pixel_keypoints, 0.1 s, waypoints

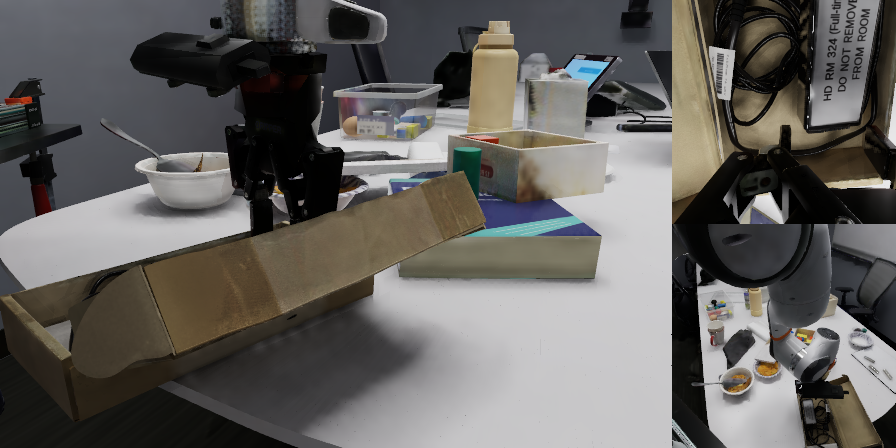R -50 14 520, -2 94 34, -65 -27 71, 58. Camera 210, 0 -96 -30

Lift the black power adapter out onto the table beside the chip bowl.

R427349478454571478410533477
